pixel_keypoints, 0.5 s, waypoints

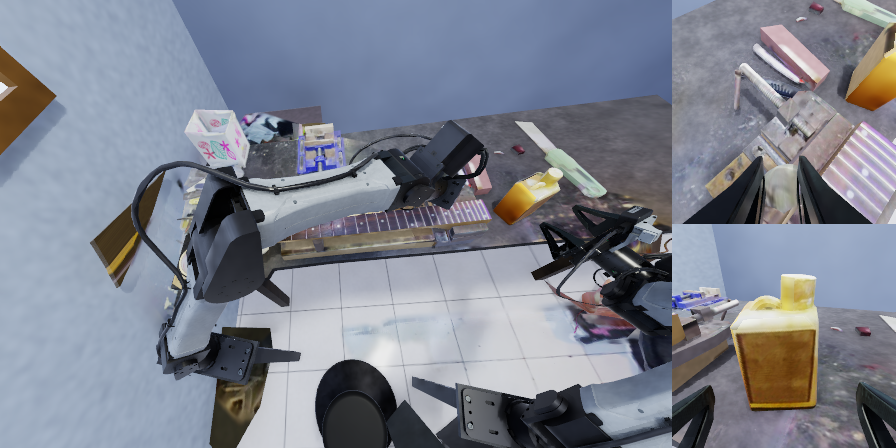R 519 -11 520, -43 -74 52, 90 -41 16, 97. L 240 -91 521, 58 -15 80, 75 48 -45, 24. Camera 564, -8 -51 -86

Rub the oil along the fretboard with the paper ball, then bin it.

R783558500706509499746477501 L626464433653466417638449415
